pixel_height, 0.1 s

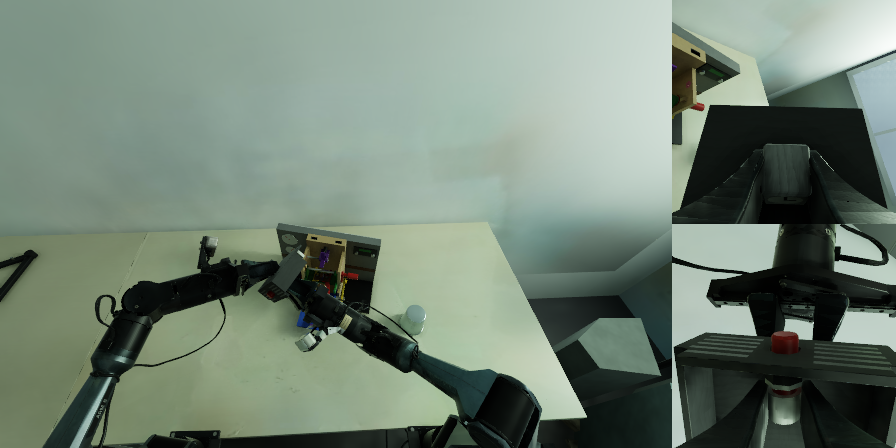R -101 543 311, -85 -36 39, 29 -93 -24, 19. L -133 523 332, 84 26 48, 43 -85 -29, 26. Camera 936, 1 75 66, 100 -1 0

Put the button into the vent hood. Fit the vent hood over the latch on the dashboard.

R283285392501498500513 L270269413500500500474
